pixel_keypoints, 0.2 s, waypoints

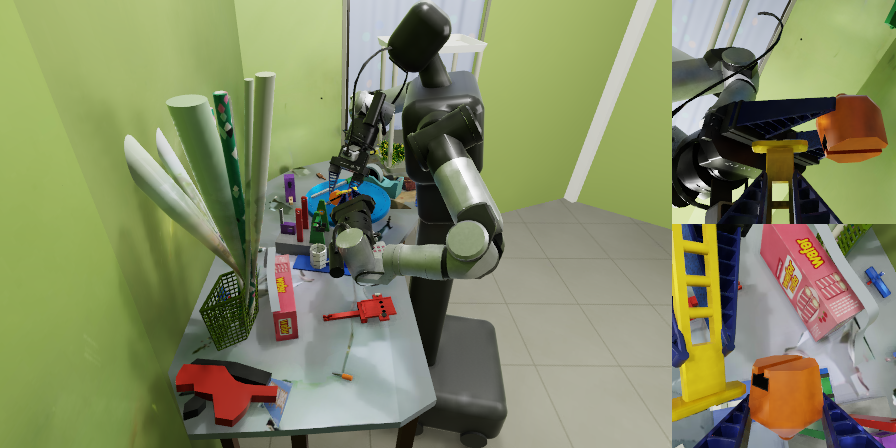R 6 -83 1204, -36 93 -4, -92 -35 16, 44. L 39 -91 1147, -2 -56 83, -88 40 25, 18. Camera 886, 0 -82 -57

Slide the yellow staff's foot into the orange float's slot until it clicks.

R516404500506460503499458497 L516487500510455498516450502
